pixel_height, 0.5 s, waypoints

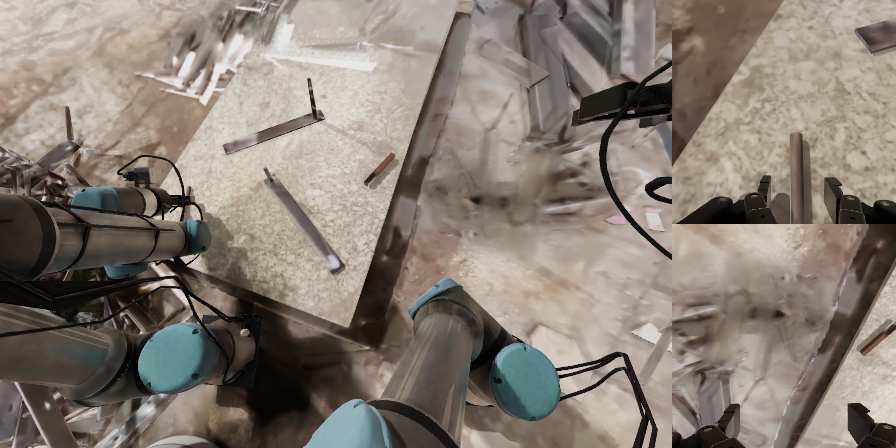R 383 335 290, 5 88 47, -100 1 8, 88. L -505 739 379, 0 88 47, 100 0 2, 49. Camera 758, -4 93 37, 100 5 0

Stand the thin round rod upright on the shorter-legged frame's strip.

R608120423500500500501 L185201017500501500460
